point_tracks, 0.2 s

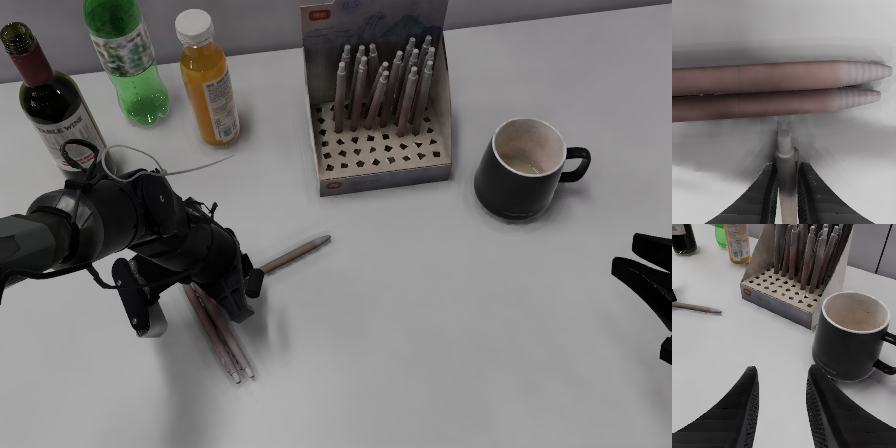R 264 31 591, -66 -39 64, 70 -61 36, 25. L -104 58 753, 31 32 90, -47 -77 43, 11. Camera 697, 0 -50 -87
0: (787.9, 325.6, 0.515)
1: (623.8, 275.6, 0.583)
2: (651.9, 243.0, 0.599)
10: (188.2, 244.6, 0.645)
11: (237.0, 264.8, 0.759)
12: (248.3, 287.1, 0.746)

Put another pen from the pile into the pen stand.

0: (788.0, 325.6, 0.515)
1: (624.0, 275.3, 0.583)
2: (651.9, 242.9, 0.599)
10: (183.6, 231.2, 0.620)
11: (236.5, 258.7, 0.732)
12: (243.6, 273.8, 0.723)
